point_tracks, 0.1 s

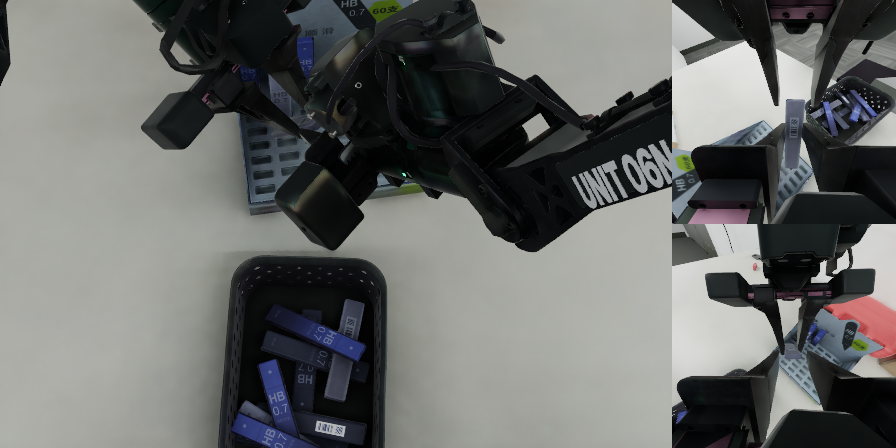R -8 -81 734, -58 -23 78, 62 -74 25, 33. L -31 -89 766, 66 63 41, -59 77 -25, 17. Camera 838, 1 -40 -92
0: (425.6, 146.1, 0.640)
1: (305.4, 145.8, 0.727)
2: (346.8, 98.5, 0.740)
10: (194.3, 11.1, 0.717)
11: (285.0, 133.3, 0.761)
12: (312.0, 99.9, 0.771)

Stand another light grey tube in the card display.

0: (422.1, 144.8, 0.642)
1: (315.5, 130.0, 0.733)
2: (331.3, 112.1, 0.738)
10: (193.9, 11.1, 0.717)
11: (291.0, 125.4, 0.764)
12: (305.4, 107.5, 0.769)
